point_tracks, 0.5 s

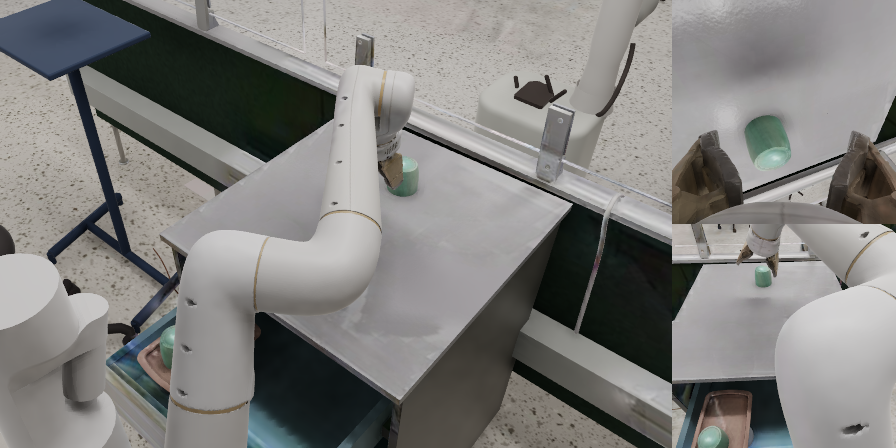R 79 -120 1332, 3 36 93, -66 -69 29, 113. Camera 914, 0 -74 -67
0: (376.9, 135.8, 1.220)
1: (397.7, 187.2, 1.313)
2: (353.2, 143.1, 1.352)

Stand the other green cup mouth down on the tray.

0: (385.7, 121.9, 1.270)
1: (427.3, 164.9, 1.340)
2: (375.9, 139.7, 1.406)
